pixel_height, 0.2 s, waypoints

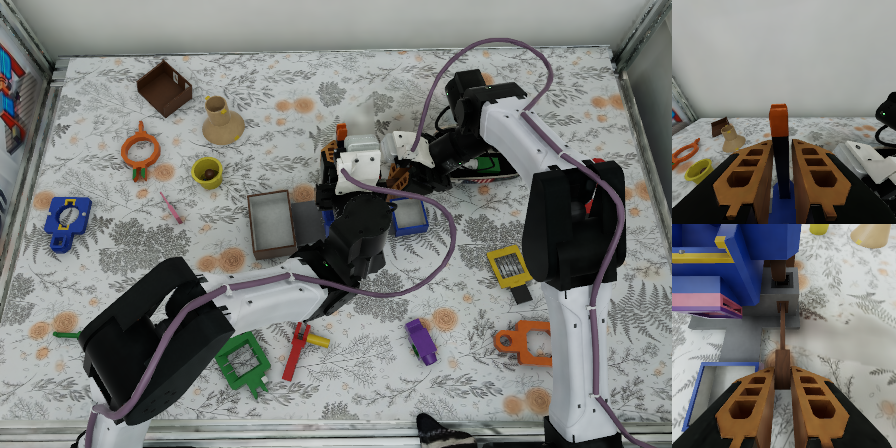R 98 811 448, -70 70 -12, -16 1 99, 12. L 2 661 425, -15 5 99, 99 9 15, 14. Camera 845, -1 91 42, 100 1 0

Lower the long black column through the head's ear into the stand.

R396185032500500500488 L341141203505499495486
